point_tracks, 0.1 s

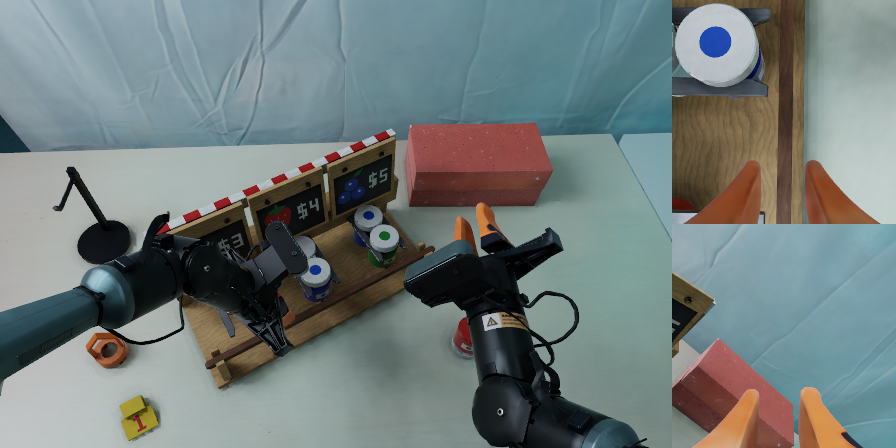R 162 -4 587, 0 -78 62, 70 -44 -56, 23. L -77 121 703, 36 36 86, 51 70 -51, 25. Camera 746, 0 -60 -80
0: (494.2, 311.8, 0.512)
1: (458.4, 228.5, 0.599)
2: (490.2, 212.0, 0.575)
10: (235.5, 288.5, 0.600)
11: (288.7, 323.0, 0.691)
12: (274.1, 297.7, 0.714)

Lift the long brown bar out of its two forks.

0: (494.1, 311.8, 0.512)
1: (458.1, 228.6, 0.599)
2: (490.3, 211.8, 0.575)
10: (244.7, 291.6, 0.616)
11: (295.8, 325.2, 0.707)
12: (281.1, 300.0, 0.730)
